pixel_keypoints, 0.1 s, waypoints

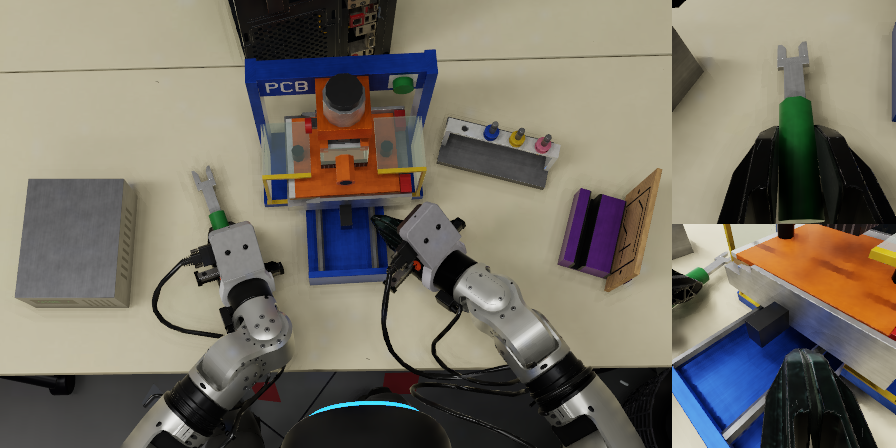R 52 -2 915, -70 -50 51, 66 -72 21, 0. L -139 10 953, -37 -67 65, 93 -30 22, 20. Camera 938, 0 -28 -96

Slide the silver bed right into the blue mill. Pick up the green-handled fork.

R622578495537507494548489494 L420621506400512503384519507
